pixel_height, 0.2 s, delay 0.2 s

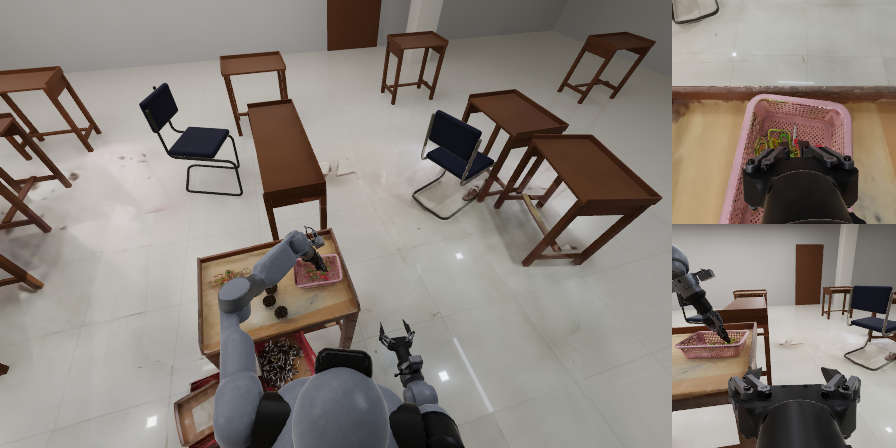R 236 1113 473, -12 27 96, 99 0 13, 90. L -31 1199 766, 40 90 14, 33 0 -94, 14. Camera 1427, 1 75 66, 100 -1 0

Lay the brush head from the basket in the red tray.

L329270221500502501501
